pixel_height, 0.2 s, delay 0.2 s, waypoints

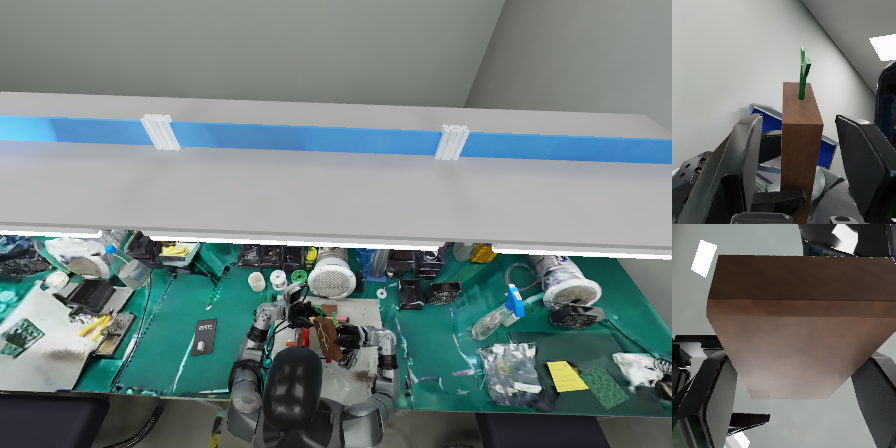R -1 738 230, -72 -64 -25, 68 -60 -42, 57. L -35 715 268, 67 -61 -43, -70 -32 -64, 42. Camera 1090, 2 76 64, 100 -2 0

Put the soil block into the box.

R329338351501499501459 L317320375500500500458
